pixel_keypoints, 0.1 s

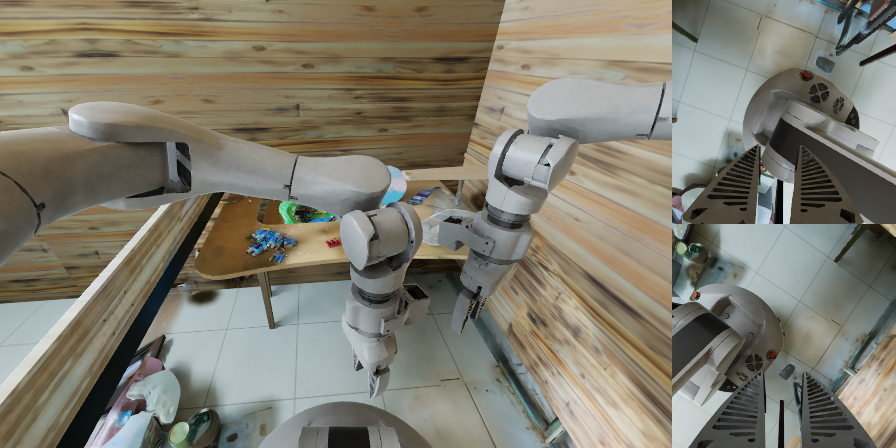R 264 193 550, 1 84 54, 79 -33 51, 48. L 59 293 515, 0 84 54, 40 49 -77, 49. Base. Camera 645, 0 -84 -54

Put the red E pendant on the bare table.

R646576500618656496639628502 L535672501541758496521704505 B510501501
